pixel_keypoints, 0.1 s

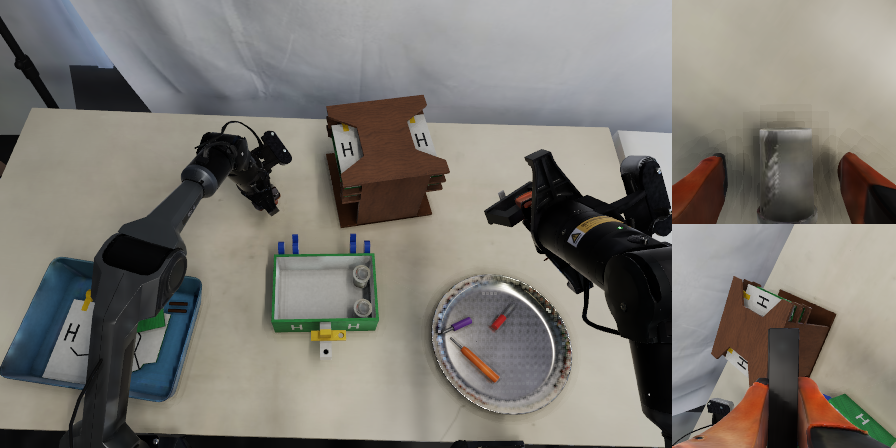R 236 -22 559, -5 -31 95, 42 85 30, 14. L -153 -71 988, 14 24 96, 56 78 -27, 58. Camera 878, 2 -46 -89

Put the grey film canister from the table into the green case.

R750523500692461504696483496 L411425510438472510420435508
